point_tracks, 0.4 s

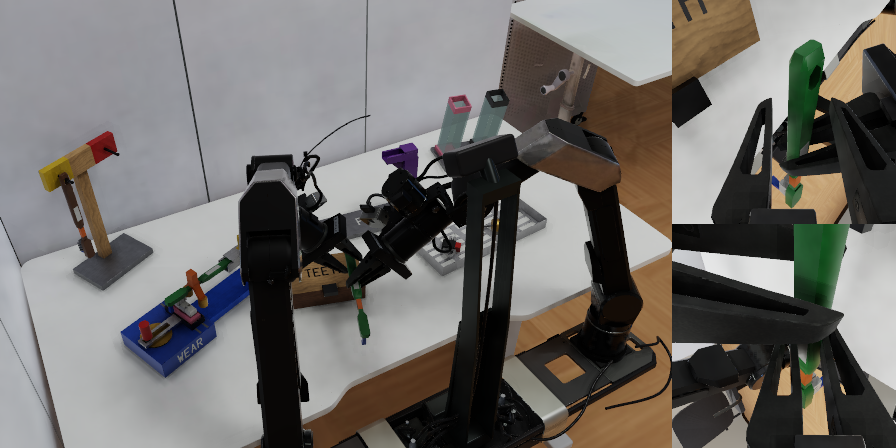R 33 100 1151, -73 65 20, 58 44 68, 15. L 24 66 1174, 70 50 51, 71 -52 -47, 35. Camera 922, -1 -76 -65
0: (408.6, 236.9, 1.127)
1: (349.8, 278.4, 1.139)
2: (361.2, 286.3, 1.163)
10: (299.4, 227.5, 1.113)
11: (361.2, 254.1, 1.161)
12: (338.2, 269.7, 1.187)

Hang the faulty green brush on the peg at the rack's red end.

0: (408.5, 236.7, 1.127)
1: (352.2, 280.0, 1.144)
2: (358.8, 284.5, 1.158)
10: (301.4, 229.4, 1.114)
11: (356.4, 260.5, 1.169)
12: (346.5, 267.2, 1.180)
